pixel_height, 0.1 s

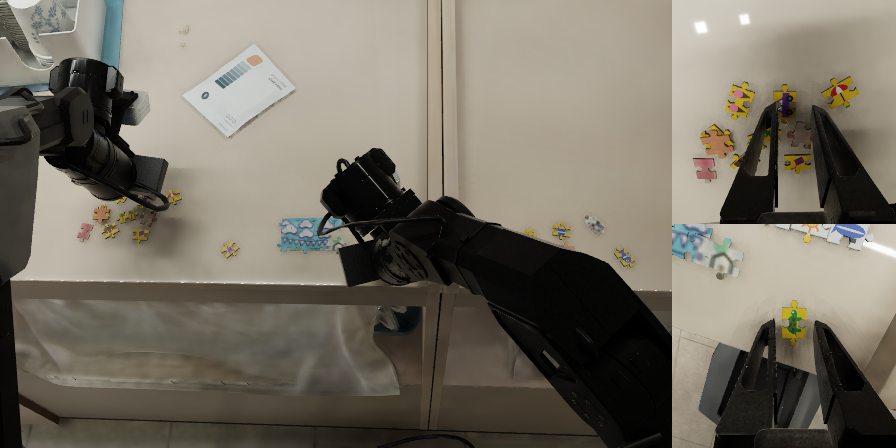R -17 846 369, -17 93 34, 96 8 27, 20. L -310 839 470, 4 98 20, 98 0 -21, 18. Camera 862, -8 89 44, 100 8 0

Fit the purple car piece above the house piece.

R381257029500500500499 L143193023500500500499
